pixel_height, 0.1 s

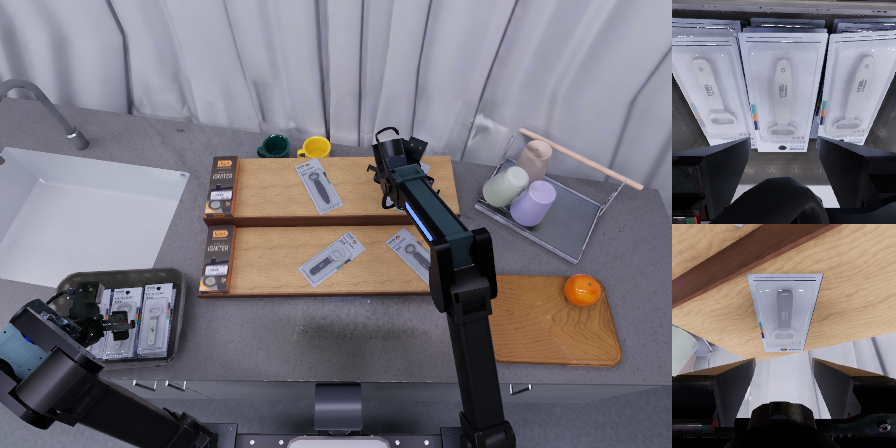R 164 881 595, 29 76 58, -89 -1 46, 57. L -514 937 255, -4 89 46, -100 -1 -8, 57. Camera 1035, -1 88 47, 100 1 0

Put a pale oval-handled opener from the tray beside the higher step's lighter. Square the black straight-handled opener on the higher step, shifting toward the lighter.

R406180145497501500499 L111322098500500499499
